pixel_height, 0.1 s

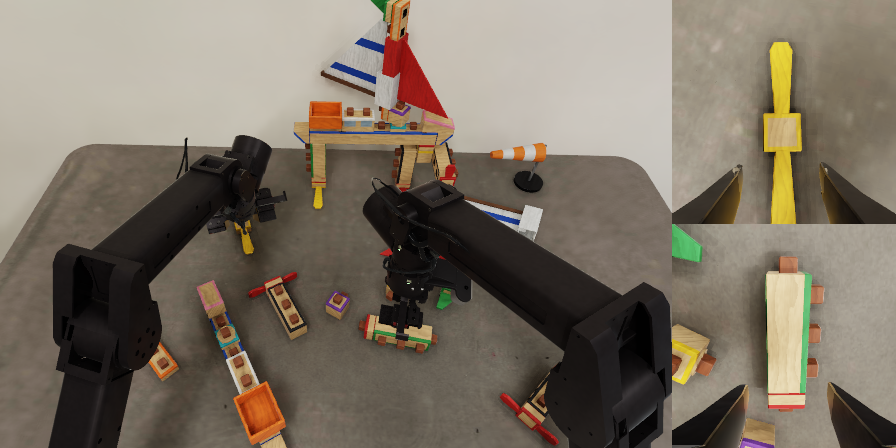R 108 632 353, -1 100 -1, -20 -1 -98, 46. L -174 651 562, -16 87 47, 95 1 31, 47. Camera 716, 1 76 65, 100 -1 0

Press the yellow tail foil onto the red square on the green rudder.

R398311084500500500499 L241218064501500500499
